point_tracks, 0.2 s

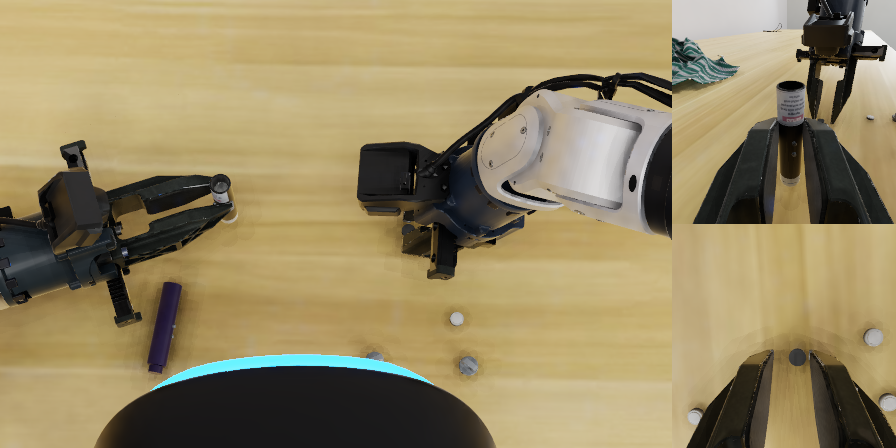R 51 4 867, -39 27 88, 8 -94 32, 19. L -77 -15 814, 95 -30 10, 32 90 -29, 12. Camera 842, 1 -30 -95
0: (505.4, 176.4, 0.762)
1: (411.5, 258.5, 0.861)
2: (415.0, 203.2, 0.873)
10: (23.5, 258.5, 0.802)
11: (219.6, 222.0, 0.809)
12: (204.7, 176.1, 0.818)

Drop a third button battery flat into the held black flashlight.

0: (503.8, 177.3, 0.763)
1: (411.1, 257.7, 0.863)
2: (414.6, 203.1, 0.875)
10: (23.4, 258.1, 0.802)
11: (216.8, 213.4, 0.811)
12: (207.4, 184.3, 0.817)
